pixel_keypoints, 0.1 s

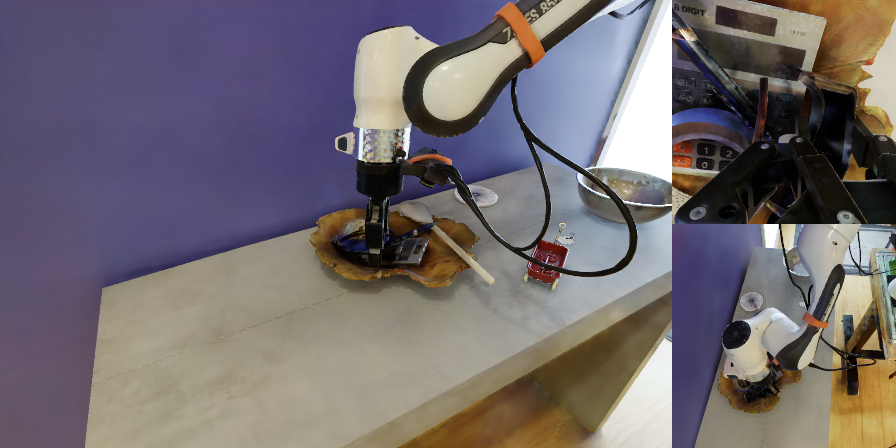R 69 52 619, -1 93 38, -20 37 -91, 32. Camera 436, -2 -84 -54

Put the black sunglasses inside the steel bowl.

R543443496541538474540546520
